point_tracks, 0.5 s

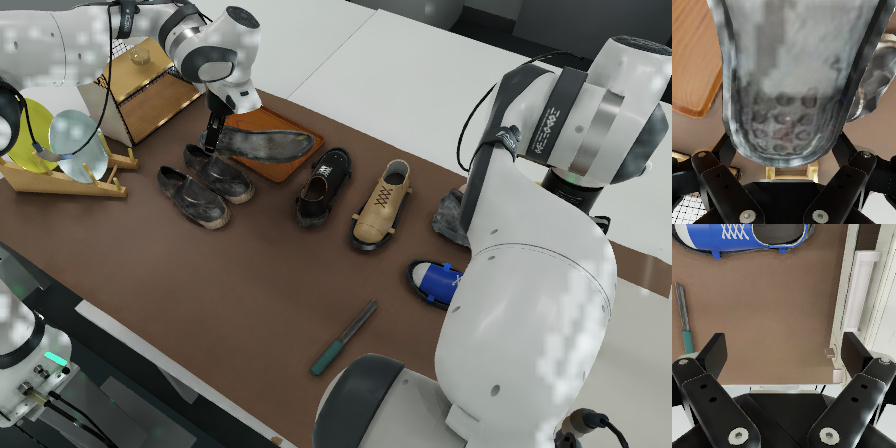R 323 44 778, -8 70 71, 85 42 -32, 87. L -305 -209 1182, -37 56 74, -5 79 -62, 85. Camera 965, 1 -60 -80
0: (565.6, 196.3, 0.693)
1: (503.0, 237.3, 0.795)
2: (568.1, 265.9, 0.760)
10: (221.9, 103.2, 1.093)
11: (208.0, 154.2, 1.150)
12: (217.0, 125.3, 1.215)

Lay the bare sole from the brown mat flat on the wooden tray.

10: (229.0, 87.9, 1.145)
11: (215.2, 128.7, 1.222)
12: (225.7, 112.6, 1.260)
